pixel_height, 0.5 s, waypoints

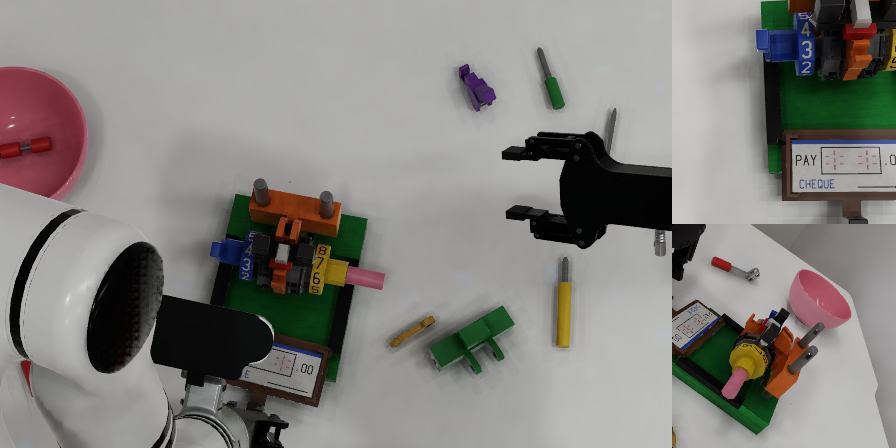R 152 863 306, -80 53 29, -11 -59 80, 46. L -80 970 133, 8 96 26, 97 -2 -22, 20. Camera 1035, 0 95 30, 100 0 0

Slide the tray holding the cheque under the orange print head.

R523183173500500500499 L254413038499500502501
